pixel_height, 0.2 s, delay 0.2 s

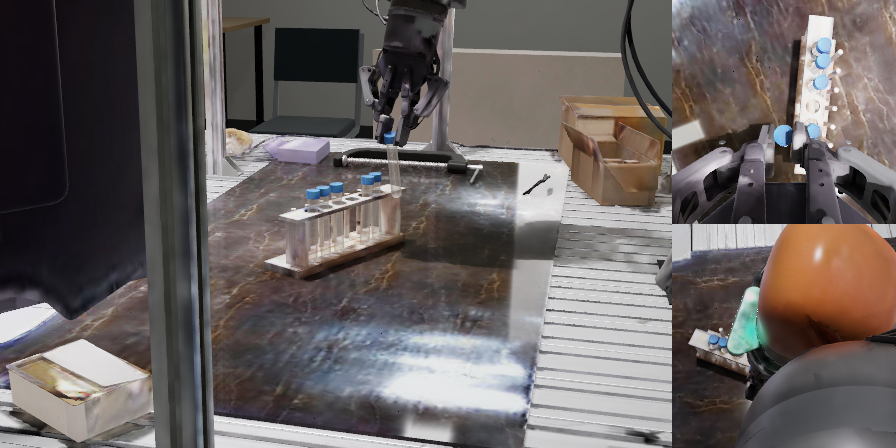R 79 255 1343, -20 96 -20, -81 -4 59, 18. Camera 434, 0 28 96, 100 0 0

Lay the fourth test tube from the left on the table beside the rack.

R399145164519493492482
